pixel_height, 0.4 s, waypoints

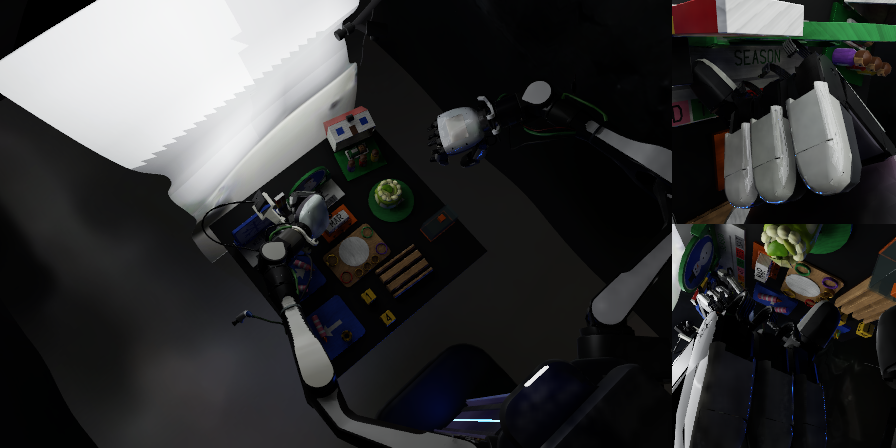R 266 1231 505, -3 79 -62, 100 0 -5, 24, tips 40 96 67, 43 47 72, 23 74 5, 38 72 -9, 49 71 -26. L -118 1353 418, -30 95 9, 75 17 64, 13, tips 35 -92 72, 34 -51 73, 17 -76 7, 31 -76 -4, 42 -79 -24. Camera 1392, 0 96 28, 100 0 0

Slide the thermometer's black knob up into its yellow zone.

R454163161500500501505t500499500i500501500 L287214050500500500487
